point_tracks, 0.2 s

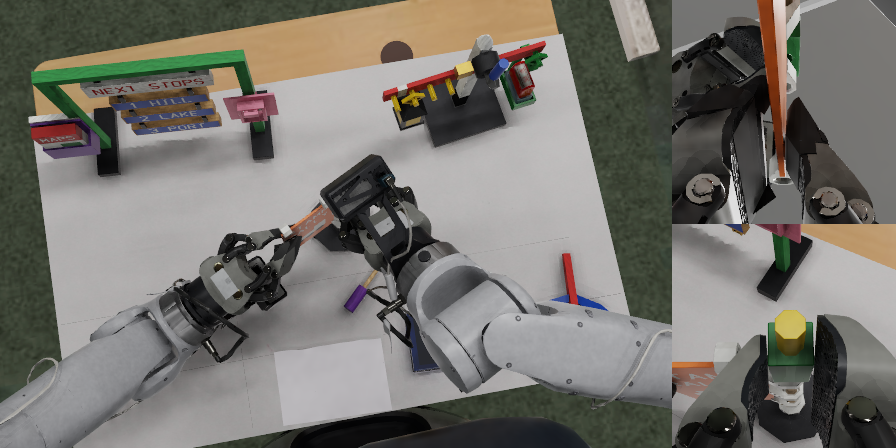R 14 -43 949, -52 -60 61, 80 -59 11, 18. L -56 13 994, 78 -60 -17, -58 -80 12, 3. Camera 1186, 0 -17 -99
0: (409.4, 252.0, 0.876)
1: (335.0, 196.4, 0.947)
2: (362.1, 176.7, 0.951)
10: (212.6, 293.6, 1.015)
11: (283.5, 227.0, 0.996)
12: (294.8, 242.8, 0.993)

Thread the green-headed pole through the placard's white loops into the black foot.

0: (409.9, 252.3, 0.878)
1: (342.3, 192.8, 0.951)
2: (356.4, 182.6, 0.953)
10: (212.5, 293.6, 1.015)
11: (284.3, 228.1, 0.995)
12: (294.0, 241.6, 0.993)
